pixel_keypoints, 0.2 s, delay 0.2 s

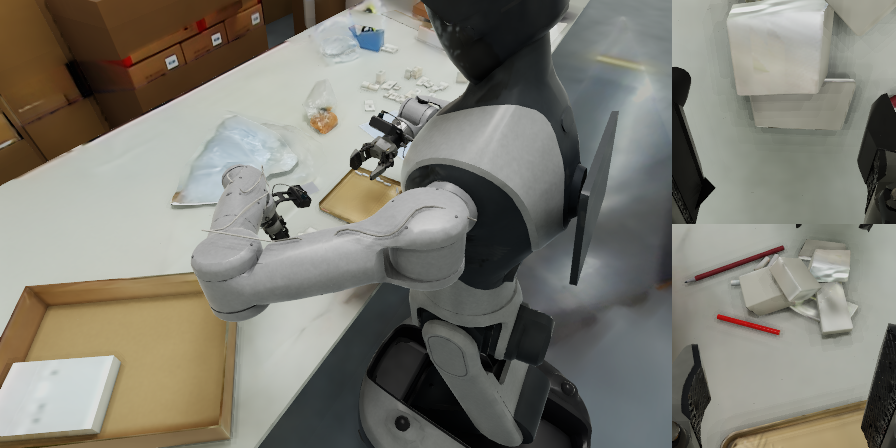R 70 -146 1033, -69 69 -22, -69 -54 48, 70. L -145 41 1037, 23 47 85, 57 65 -51, 66. Camera 874, 0 -67 -74

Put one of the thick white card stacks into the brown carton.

R554379500536432502515411498 L433500522456546522441518517
